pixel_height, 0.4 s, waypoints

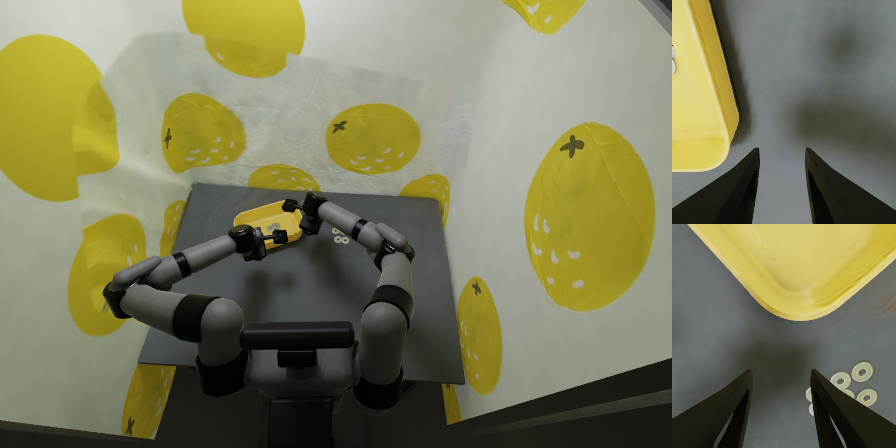R -65 1057 686, -17 98 9, 34 -3 94, 43. L -233 1041 572, 3 99 12, 24 11 -97, 33. Camera 1167, 2 83 55, 100 -2 0

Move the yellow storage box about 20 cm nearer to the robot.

R337232132493472480501 L270238100506485493501
